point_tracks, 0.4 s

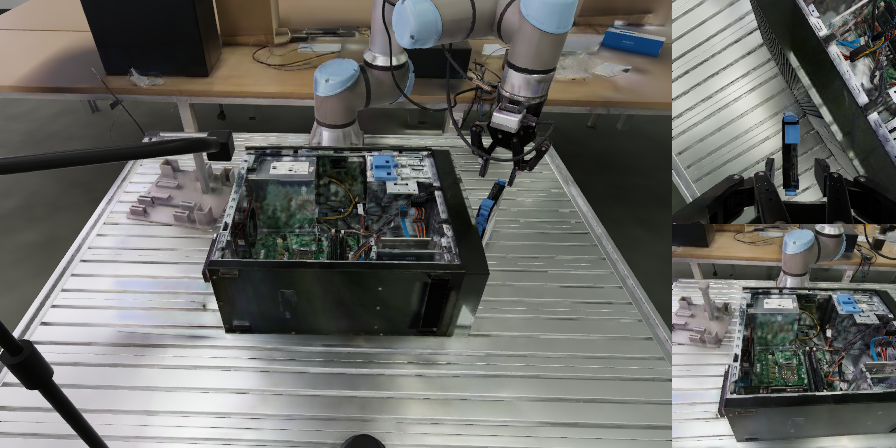R 308 -93 839, 0 74 67, -84 -36 41, 48. Camera 688, 0 -75 -67
0: (515.1, 117.9, 0.759)
1: (516.0, 180.8, 0.825)
2: (480.8, 169.4, 0.853)

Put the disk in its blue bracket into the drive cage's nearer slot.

0: (510.5, 137.9, 0.784)
1: (509.8, 196.8, 0.851)
2: (478.3, 186.3, 0.876)
